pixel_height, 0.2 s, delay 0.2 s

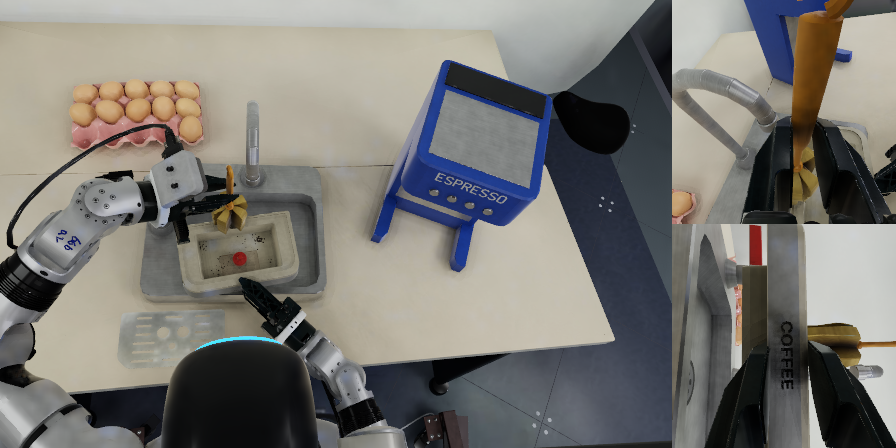R -27 760 264, -77 -14 62, 5 -99 -15, 21. L -52 587 332, 84 36 41, 35 22 -91, 12. Camera 858, 14 89 44, 99 -15 0

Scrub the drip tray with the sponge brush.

R245285098500500500479 L272183268500498502488
